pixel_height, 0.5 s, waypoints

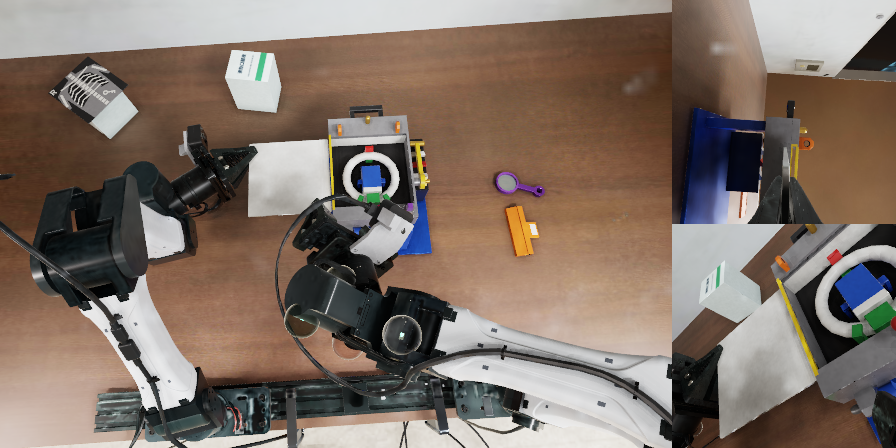R -1 587 200, -16 47 87, 73 65 -22, 93. L -161 686 363, 82 1 58, -1 -100 4, 3. Camera 791, -1 95 31, 100 1 0

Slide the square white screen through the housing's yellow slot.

R341220204500500500499 L250149116504500502497
